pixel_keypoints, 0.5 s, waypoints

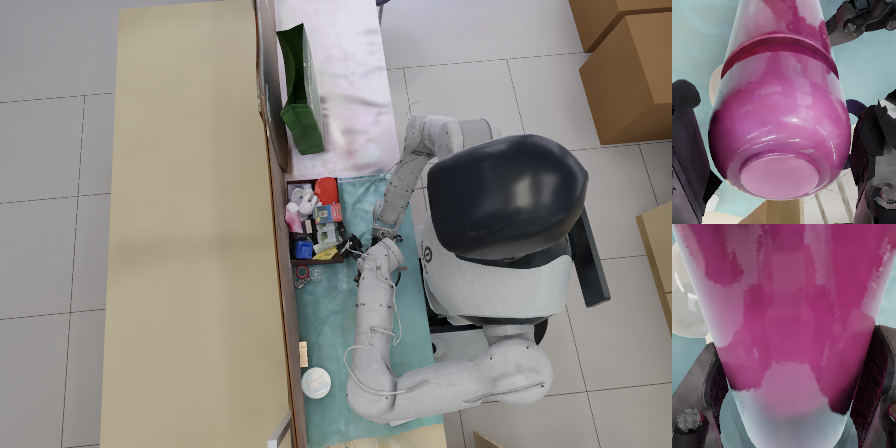R 108 191 1429, -29 94 -18, -96 -28 8, 65. L 110 159 1310, 0 27 96, 79 -59 16, 67. Camera 1489, 0 -27 -96

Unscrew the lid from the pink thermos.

R542535500539589501526584499 L541567493542571491530584496
